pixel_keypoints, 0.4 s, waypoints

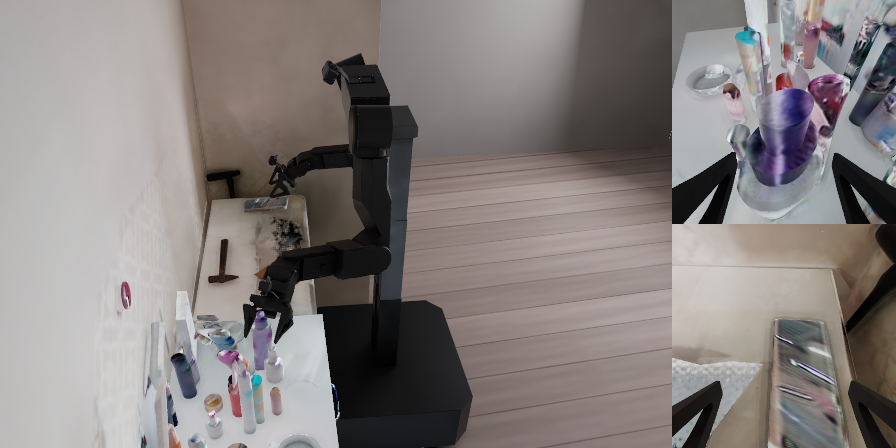R -251 -139 2326, -76 59 29, -12 -56 82, 99. L -182 272 1441, -24 82 -52, -97 -15 21, 74. Base. Camera 1292, 0 -83 -56

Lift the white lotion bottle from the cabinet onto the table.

R459420500437460498436434502 L440602499416663497436670503 B500500500
